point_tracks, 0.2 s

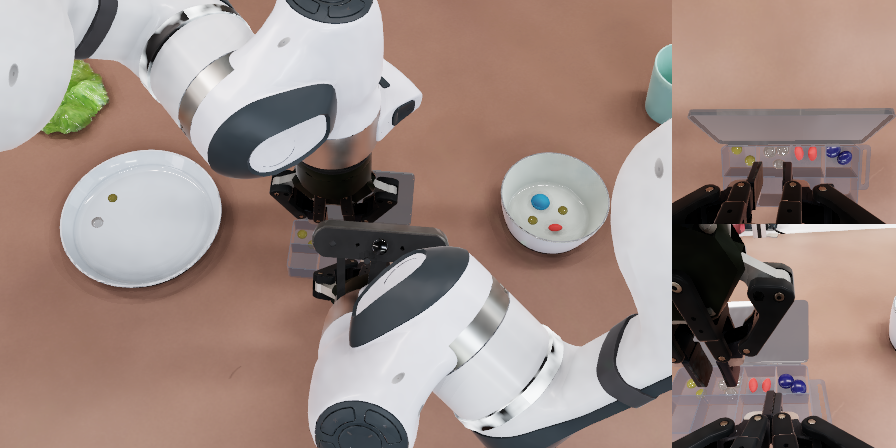R 46 41 937, 9 -36 93, 100 7 -7, 1. L -1 3 941, 1 51 86, 99 8 -6, 21. Camera 854, -2 -52 -86
0: (372.4, 309.5, 0.825)
1: (368.1, 260.0, 0.937)
2: (387.4, 261.4, 0.936)
10: (333.6, 165.5, 0.838)
11: (353.9, 228.2, 0.940)
12: (317.2, 225.3, 0.943)

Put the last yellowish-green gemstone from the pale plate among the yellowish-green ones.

0: (372.6, 309.8, 0.825)
1: (368.5, 260.2, 0.937)
2: (386.9, 261.6, 0.936)
10: (284.7, 151.9, 0.831)
11: (313.9, 216.5, 0.933)
12: (270.7, 215.8, 0.934)
